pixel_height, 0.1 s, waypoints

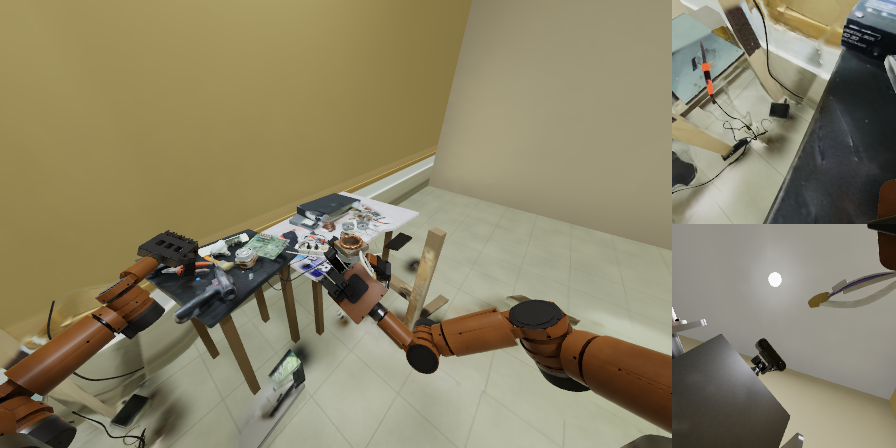R 44 355 421, 0 -93 -36, 99 6 -16, 60, tips -91 -69 153, -124 -147 147, -86 -150 149, -37 -90 42, -19 -109 35. L -617 624 654, -25 97 -6, -59 -10 80, 45, tips -91 70 152, -115 137 146, -78 141 147, -37 90 43, -18 109 35. Base. Camera 657, 0 53 85, 100 0 0

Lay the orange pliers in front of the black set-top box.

R354256302501500500499t499501501i501500501m499499500r500500500l500500499 L185270030500499500497t501500500i500500501m500500501r500500501l500500500 B500500500
